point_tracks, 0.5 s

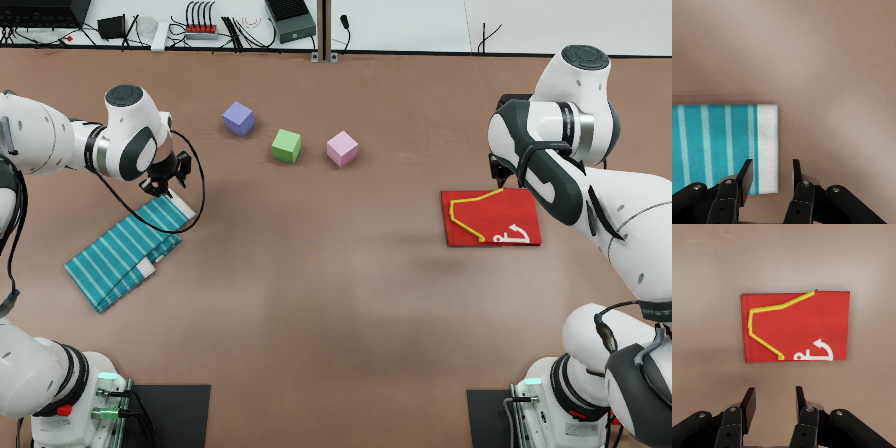R 372 -89 1035, 1 45 89, 100 0 -1, 41. L -409 -89 1237, -2 43 90, 70 -64 32, 39. Camera 1145, 2 -44 -90
0: (530.5, 149.0, 0.928)
1: (496.5, 182.1, 1.035)
2: (525.1, 181.9, 1.035)
10: (161.0, 163.2, 1.129)
11: (184.7, 181.8, 1.247)
12: (165.9, 196.1, 1.228)

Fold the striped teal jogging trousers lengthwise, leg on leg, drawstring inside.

0: (533.2, 151.5, 0.922)
1: (497.2, 183.9, 1.029)
2: (525.5, 184.0, 1.030)
10: (161.0, 163.1, 1.129)
11: (184.9, 181.7, 1.247)
12: (165.8, 196.2, 1.228)
